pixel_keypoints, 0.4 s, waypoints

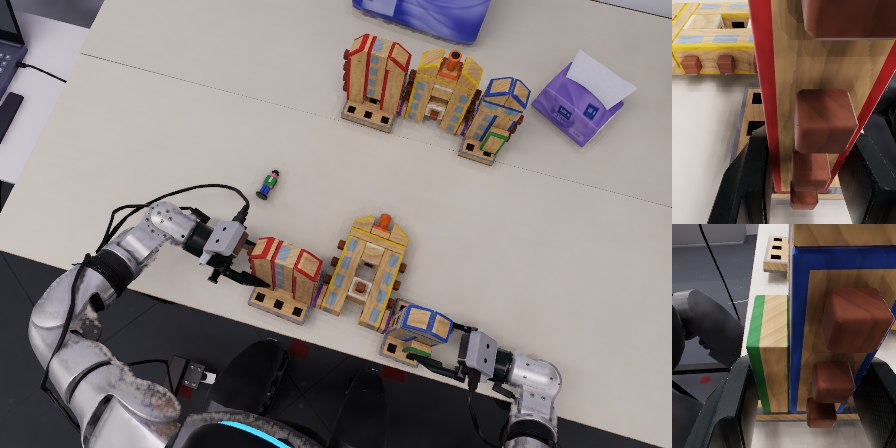R 131 178 792, -91 -24 35, 34 -89 29, 47. L -106 77 806, 84 47 27, -35 85 -39, 31. Camera 857, 0 -29 -96

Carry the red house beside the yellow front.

R661712493580684508585662492 L363529518431586521436569504
